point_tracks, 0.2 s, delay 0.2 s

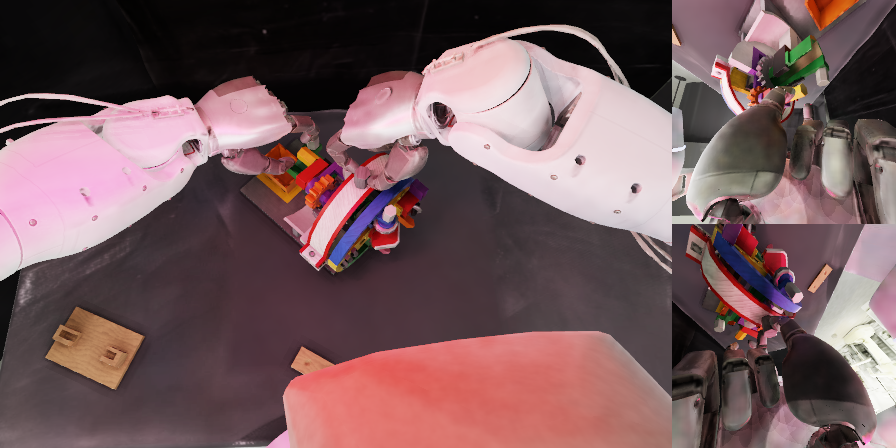R 36 -64 621, -8 43 90, 73 64 -24, 17, tips -44 -81 196, -43 -106 196, -25 -78 97, -5 -81 91, 14 -87 81. L -58 -108 683, 37 14 92, 57 -82 -10, 27, tips -46 76 196, -45 111 195, -27 76 99, -5 79 94, 13 84 84. Camera 803, 0 -37 -93
0: (377.8, 117.2, 0.513)
1: (352.7, 166.5, 0.625)
2: (373.9, 184.1, 0.616)
3: (-0.044, -0.081, 0.196)
4: (-0.043, -0.106, 0.196)
5: (-0.025, -0.078, 0.097)
6: (-0.005, -0.081, 0.091)
7: (0.014, -0.087, 0.081)
10: (251.1, 120.8, 0.573)
11: (305.1, 135.7, 0.681)
12: (287.0, 162.7, 0.686)
13: (-0.046, 0.076, 0.196)
14: (-0.045, 0.111, 0.195)
15: (-0.027, 0.076, 0.099)
16: (-0.005, 0.079, 0.094)
17: (0.013, 0.084, 0.084)

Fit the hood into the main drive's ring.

0: (377.2, 120.0, 0.518)
1: (357.2, 172.6, 0.628)
2: (368.4, 182.0, 0.623)
3: (-0.044, -0.081, 0.197)
5: (-0.025, -0.078, 0.096)
10: (251.2, 120.5, 0.573)
11: (305.7, 134.8, 0.680)
12: (286.3, 163.5, 0.686)
13: (-0.046, 0.077, 0.196)
15: (-0.026, 0.076, 0.099)
